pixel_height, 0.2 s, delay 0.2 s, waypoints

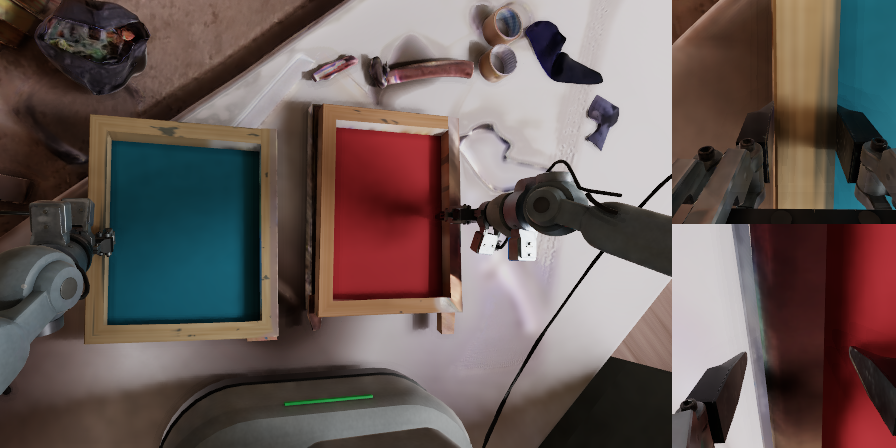R 527 869 82, -8 100 3, -100 -8 3, 68. L -205 877 41, 1 96 27, 100 -1 2, 32. Camera 940, 28 96 7, 96 -28 0

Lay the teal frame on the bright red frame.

R461217101500500499502 L094230092500499500468
